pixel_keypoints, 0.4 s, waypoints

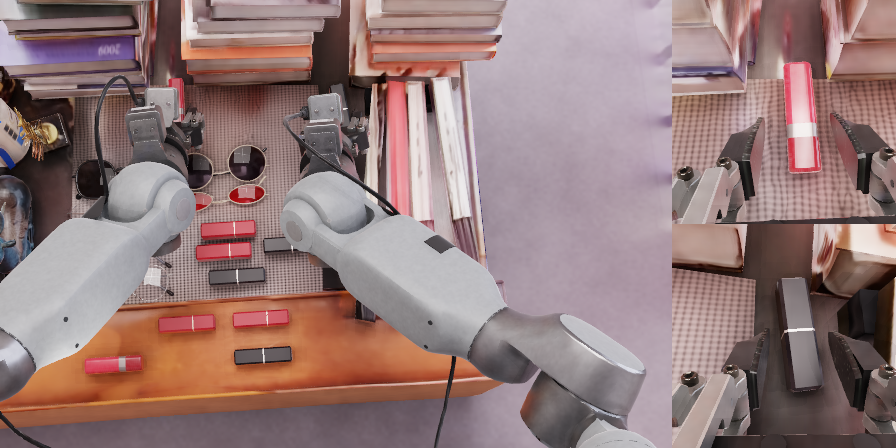R 6 -154 1433, 9 -45 89, 98 -10 -15, 42. L -229 -160 1437, -5 -44 90, 100 -8 1, 43. Camera 1384, 0 -23 -97

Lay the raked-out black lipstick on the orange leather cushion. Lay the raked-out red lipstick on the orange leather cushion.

R495382505484337504524330505 L333375507362326506322331506
